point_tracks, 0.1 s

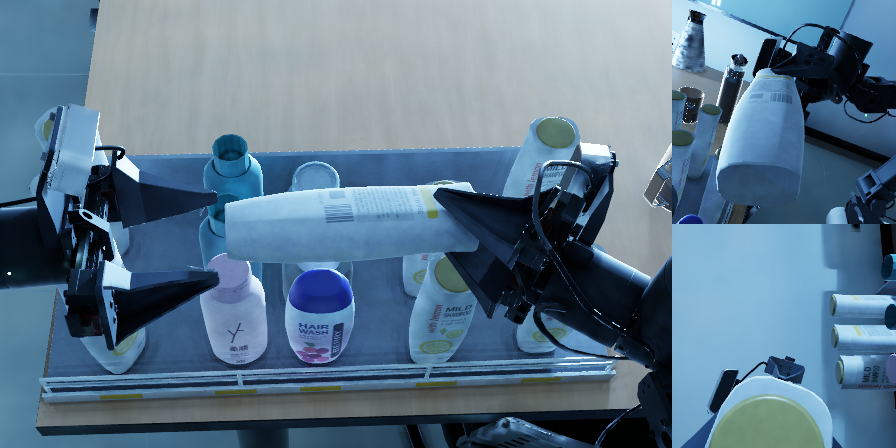R 83 -4 632, -84 -47 26, -3 52 85, 39. L -99 10 610, 99 -8 10, 13 65 -75, 84. Camera 872, 4 -52 -85
0: (596.4, 297.7, 0.601)
1: (453.7, 197.0, 0.607)
2: (442.5, 238.6, 0.657)
10: (28.3, 250.9, 0.599)
11: (199.8, 288.2, 0.572)
12: (199.0, 192.3, 0.649)

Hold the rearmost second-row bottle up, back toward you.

0: (596.4, 297.8, 0.601)
1: (449.8, 211.5, 0.623)
2: (446.0, 225.7, 0.640)
10: (72.3, 242.4, 0.603)
11: (244.4, 280.7, 0.576)
12: (238.8, 186.2, 0.655)
